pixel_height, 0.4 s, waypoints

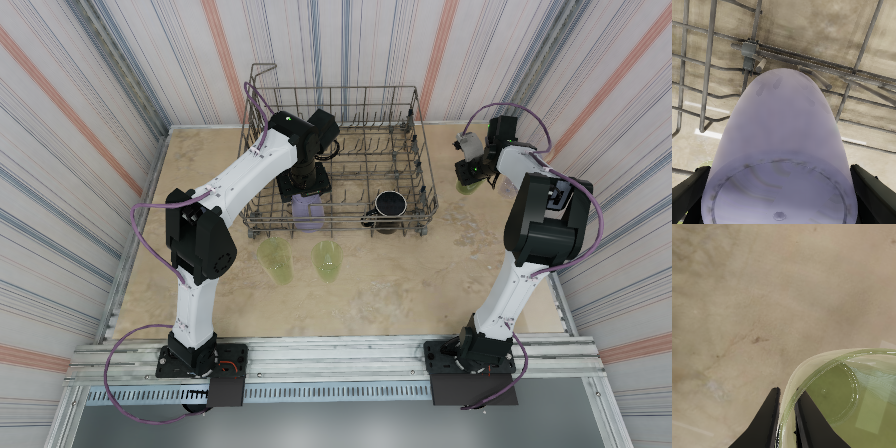R 352 766 600, -12 86 49, 94 -7 35, 9. L -81 683 467, -3 99 14, 96 0 27, 69. Camera 845, -1 87 49, 100 1 0

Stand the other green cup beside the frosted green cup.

R463172109500499501491 L306199150496502499460
